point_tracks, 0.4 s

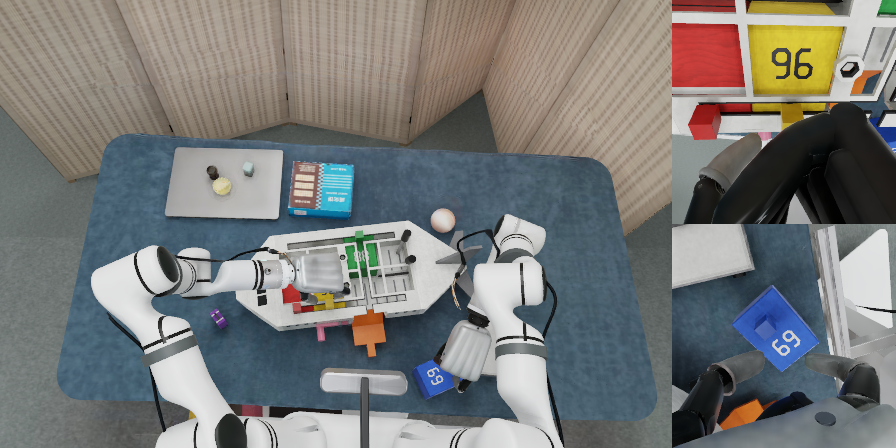R 257 301 1149, 1 49 87, -30 83 -47, 33, tips 3 96 124, -8 127 146, -14 80 85, -30 80 74, -46 82 67. L -24 160 1187, 10 68 73, 99 -17 2, 35, tips 9 94 125, 27 125 146, 22 86 74, 40 82 70, 57 84 61. Camera 1337, 1 -40 -92
0: (470.4, 351.0, 1.045)
1: (461.0, 355.9, 1.161)
2: (456.1, 380.0, 1.136)
3: (0.003, 0.096, 0.124)
4: (-0.008, 0.127, 0.146)
5: (-0.014, 0.080, 0.085)
6: (-0.030, 0.080, 0.074)
7: (-0.046, 0.082, 0.067)
10: (318.1, 263.2, 1.100)
11: (337.5, 295.6, 1.188)
12: (312.6, 299.9, 1.187)
13: (0.009, 0.094, 0.125)
14: (0.027, 0.125, 0.146)
15: (0.022, 0.086, 0.074)
16: (0.040, 0.082, 0.070)
17: (0.057, 0.084, 0.061)

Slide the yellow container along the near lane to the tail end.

0: (479.8, 352.1, 1.020)
1: (466.5, 361.3, 1.135)
2: (448.0, 379.8, 1.108)
3: (0.003, 0.097, 0.123)
4: (-0.008, 0.126, 0.146)
10: (323.4, 270.6, 1.129)
11: (343.0, 302.1, 1.216)
12: (316.2, 305.9, 1.216)
13: (0.008, 0.094, 0.125)
14: (0.027, 0.124, 0.145)
